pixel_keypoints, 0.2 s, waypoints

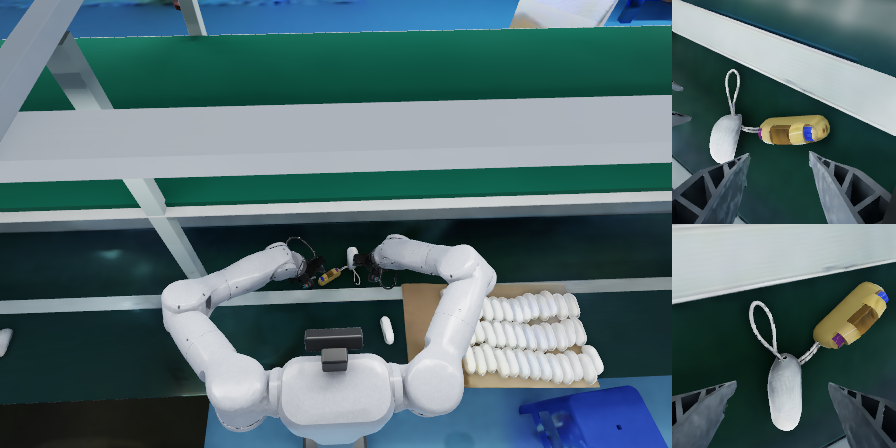R 93 158 1466, -40 27 88, -90 -29 -32, 59. L -63 172 1421, 45 24 86, -80 54 26, 40. Camera 1390, 0 -55 -83

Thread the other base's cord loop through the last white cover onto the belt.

R542559493538572495516564494 L464566502473579503489566502
